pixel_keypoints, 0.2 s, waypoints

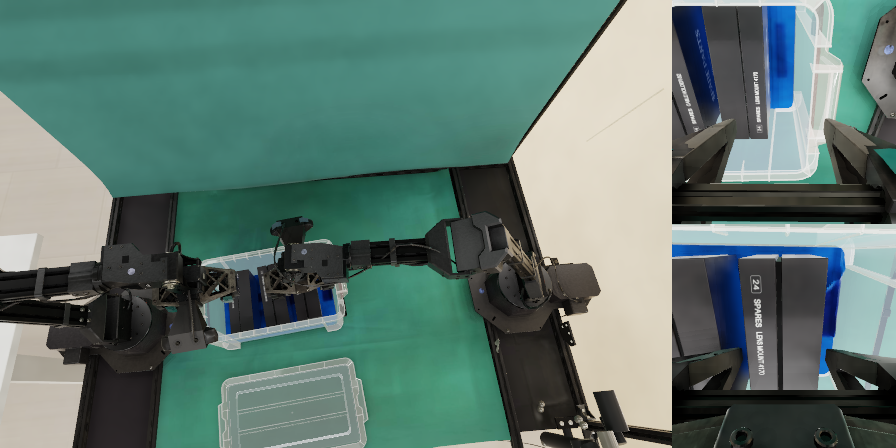R -73 147 885, 2 39 92, 98 -18 6, 67. L -258 151 793, -1 39 92, -98 16 -8, 64. Camera 985, -1 -39 -92

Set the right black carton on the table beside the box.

R463575507452600506486591505 L357587500354614500397603500
